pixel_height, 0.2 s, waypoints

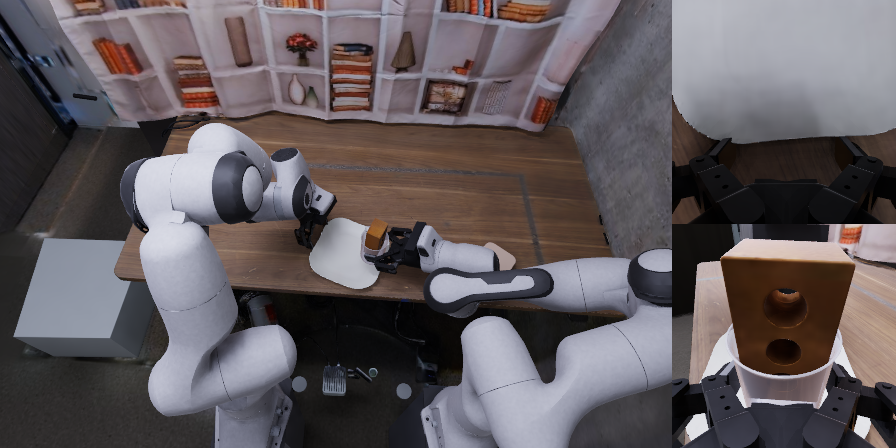R 113 998 570, -82 41 40, 43 0 90, 67. L -46 1078 653, 23 97 -13, -46 -1 -89, 85. Camera 1094, 1 84 54, 100 -1 0

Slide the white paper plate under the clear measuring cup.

R374246096500500500460 L326239017500500500501
